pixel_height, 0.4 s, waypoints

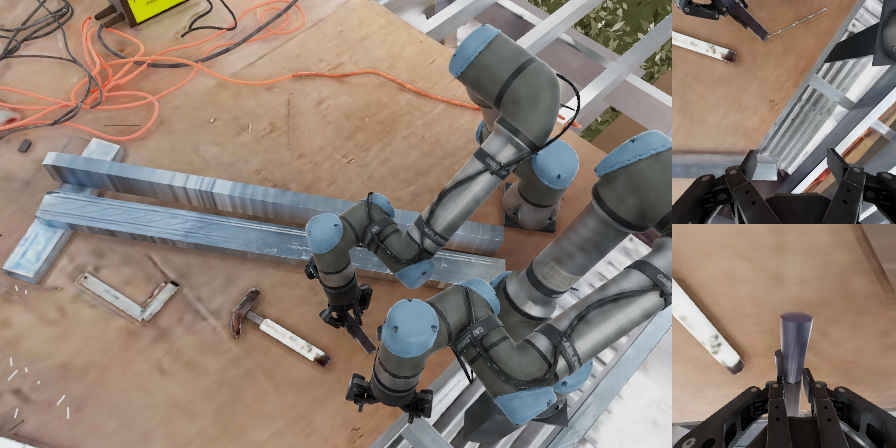R 38 1225 446, 21 93 -29, 82 -1 58, 27. L 90 1035 204, -4 98 -19, 98 0 -22, 88. Camera 1287, 0 86 51, 100 0 0

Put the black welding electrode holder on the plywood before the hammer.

R353328035500500500473 L386413252500500500499
